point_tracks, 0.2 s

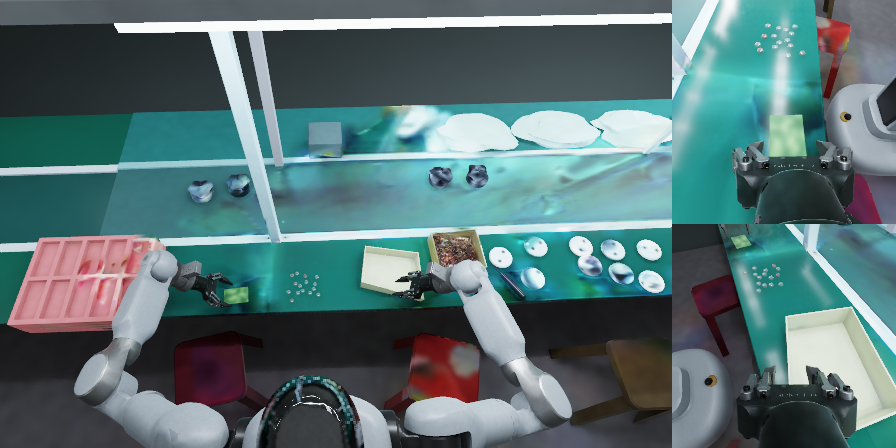R 207 221 1328, -60 22 77, 30 -83 47, 45. L -375 254 1371, 54 40 74, 10 84 -53, 80. Camera 1345, 1 -49 -87
0: (422.5, 284.3, 1.236)
1: (393.6, 296.4, 1.313)
2: (397.9, 279.3, 1.344)
10: (204.6, 285.3, 1.283)
11: (230.4, 308.3, 1.345)
12: (231.8, 281.9, 1.398)

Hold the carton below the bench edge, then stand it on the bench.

0: (422.8, 284.1, 1.236)
1: (393.9, 296.1, 1.313)
2: (398.2, 279.1, 1.344)
10: (204.6, 285.2, 1.285)
11: (230.4, 308.0, 1.347)
12: (231.8, 281.9, 1.400)
